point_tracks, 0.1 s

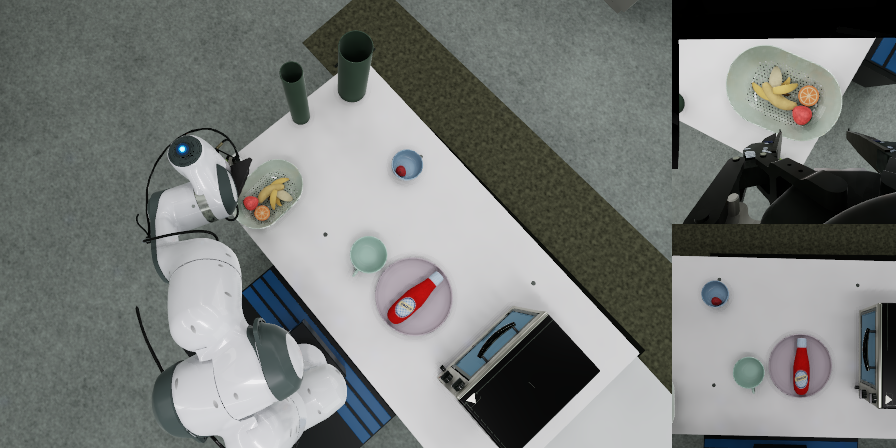R -298 -94 1127, 0 13 99, -36 93 -12, 88. Camera 1299, 0 -13 -99
0: (225.3, 183.7, 1.008)
1: (244.1, 176.6, 1.133)
2: (230.1, 209.4, 1.121)

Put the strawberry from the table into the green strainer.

done
